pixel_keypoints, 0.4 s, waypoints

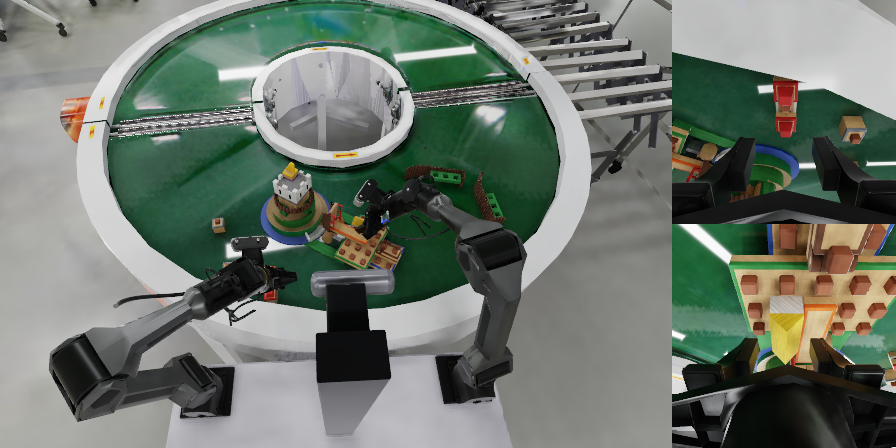R 82 -9 1031, -49 27 83, -47 72 -51, 53. L -168 134 873, -2 18 98, -100 8 -4, 50. Camera 920, 1 -57 -82

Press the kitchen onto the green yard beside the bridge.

R559467474538473479525504474 L419582500413588499446583500
